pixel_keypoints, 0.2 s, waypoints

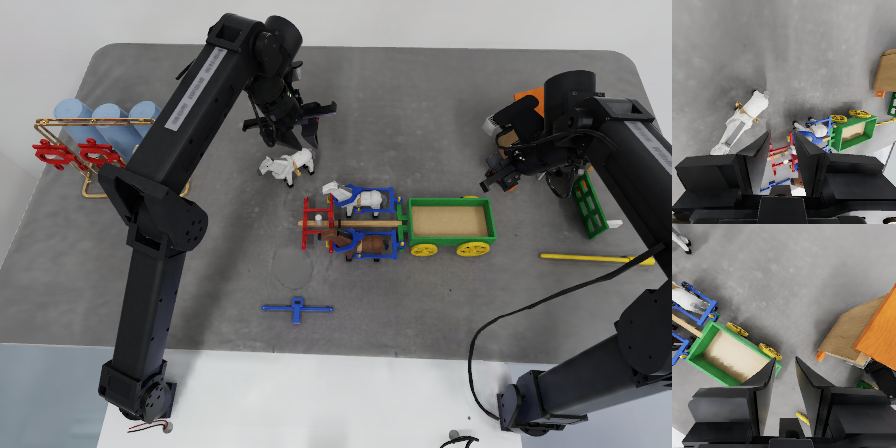R 289 -94 688, -17 10 98, 85 -50 19, 25. L -55 -149 713, 35 39 85, 93 -6 -35, 30. Camera 717, -2 -43 -90

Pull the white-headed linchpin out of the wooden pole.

R687395497635435496650417497 L438319497481379497460387492
